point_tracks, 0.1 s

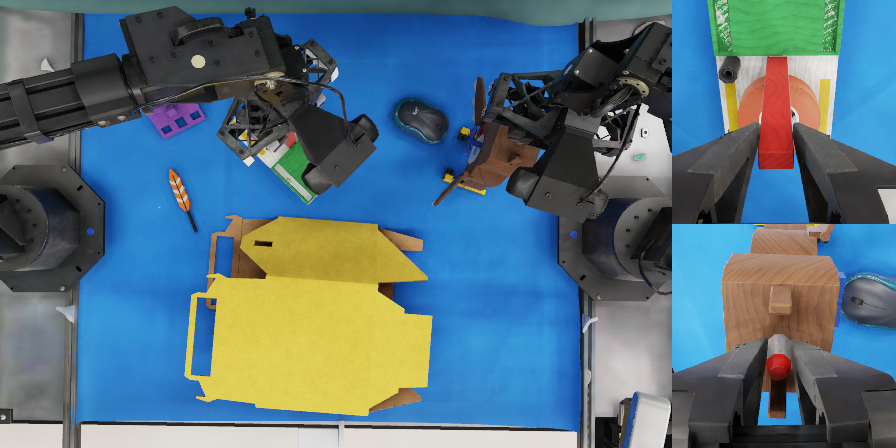R 241 -115 536, 1 5 100, -96 -28 2, 11. L -69 -136 558, -3 3 100, -70 72 -4, 18. Camera 722, 0 -2 -100
0: (578.9, 100.8, 0.416)
1: (537.2, 136.9, 0.535)
2: (513.3, 130.0, 0.536)
10: (273.2, 90.2, 0.438)
11: (274.1, 131.8, 0.558)
12: (294.1, 111.7, 0.559)

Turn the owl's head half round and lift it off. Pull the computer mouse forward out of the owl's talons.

0: (597.1, 89.7, 0.386)
1: (543.0, 126.0, 0.506)
2: (527.0, 121.3, 0.506)
10: (277.9, 82.4, 0.424)
11: (285.4, 122.1, 0.544)
12: (294.2, 109.4, 0.544)
